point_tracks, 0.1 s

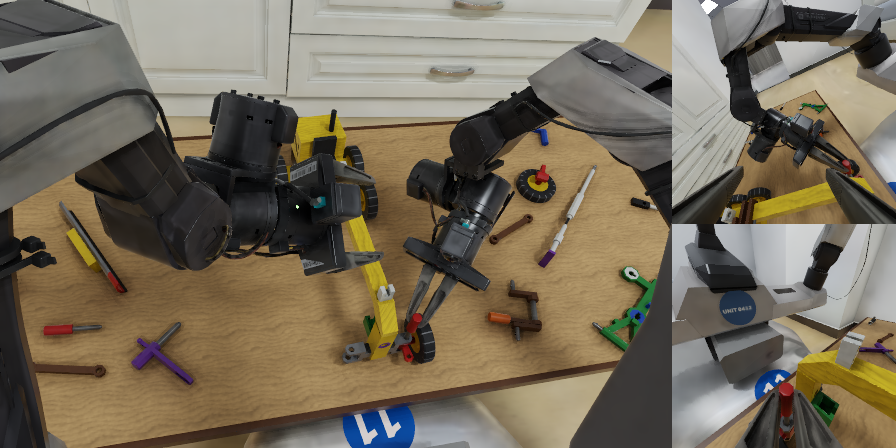R 102 113 672, -49 87 -8, -86 -46 20, 12. L 34 -7 574, 72 1 69, 12 98 -15, 76. Camera 992, 12 -57 -81
0: (463.7, 230.6, 0.681)
1: (429.9, 321.4, 0.669)
2: (407.2, 308.7, 0.675)
10: (277.1, 214.4, 0.492)
11: (373.7, 262.4, 0.567)
12: (361.7, 173.8, 0.582)

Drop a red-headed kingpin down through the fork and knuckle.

0: (462.0, 233.9, 0.687)
1: (424.3, 321.6, 0.676)
2: (410.0, 313.6, 0.680)
10: (277.0, 214.5, 0.492)
11: (373.7, 262.8, 0.567)
12: (361.7, 173.5, 0.582)
